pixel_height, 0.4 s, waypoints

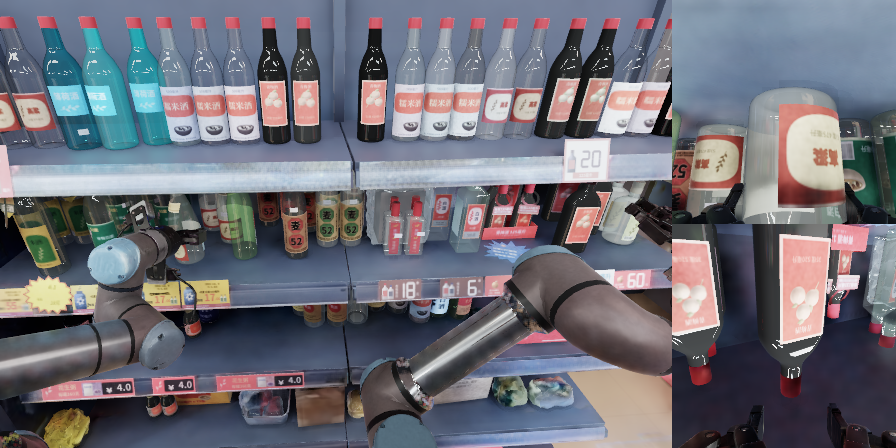R 708 360 781, -53 -37 76, -82 0 -58, 54. L -390 458 832, 3 31 95, -100 -1 3, 75. Camera 538, 0 46 89, 100 0 0

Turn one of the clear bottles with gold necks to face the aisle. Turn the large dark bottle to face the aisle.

R637205178500500500500 L184230085502437500460
